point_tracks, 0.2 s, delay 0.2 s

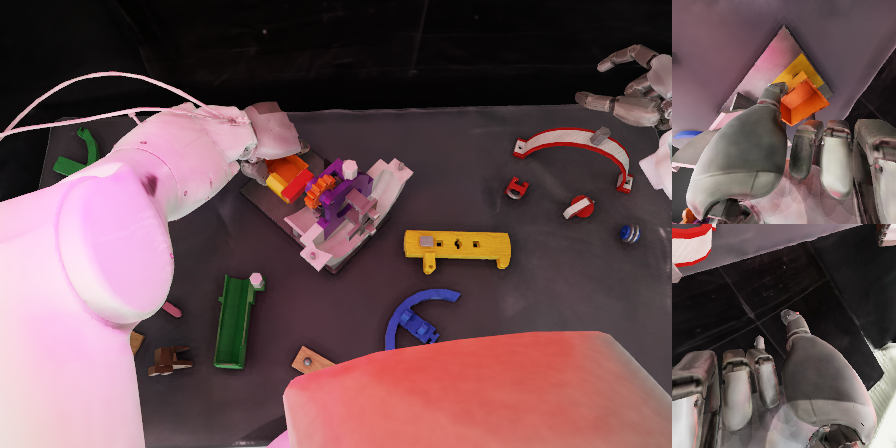R 391 -208 715, -52 -22 83, -64 75 -20, 52, tips -53 -64 201, -50 -126 201, -25 -78 96, -5 -81 91, 14 -87 81. L -102 -107 835, -11 18 98, 67 -72 21, 52, tips -51 65 198, -52 129 199, -26 76 99, -5 79 94, 13 84 84. Camera 803, 0 -37 -93
0: (685.2, 83.4, 0.615)
1: (607.8, 69.5, 0.722)
2: (582.8, 102.3, 0.707)
3: (-0.053, -0.064, 0.201)
4: (-0.050, -0.126, 0.201)
5: (-0.025, -0.078, 0.096)
6: (-0.005, -0.081, 0.091)
7: (0.014, -0.087, 0.081)
10: (277.2, 138.8, 0.718)
11: (292.0, 149.1, 0.842)
12: (263.7, 177.3, 0.827)
13: (-0.051, 0.065, 0.198)
14: (-0.052, 0.129, 0.199)
15: (-0.026, 0.076, 0.099)
16: (-0.005, 0.079, 0.094)
17: (0.013, 0.084, 0.084)

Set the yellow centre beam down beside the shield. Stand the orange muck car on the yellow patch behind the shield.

0: (685.2, 83.4, 0.615)
1: (608.4, 68.9, 0.722)
2: (582.3, 103.0, 0.707)
10: (277.2, 139.0, 0.720)
11: (289.4, 151.6, 0.843)
12: (266.4, 174.6, 0.831)
13: (-0.052, 0.065, 0.198)
14: (-0.052, 0.130, 0.199)
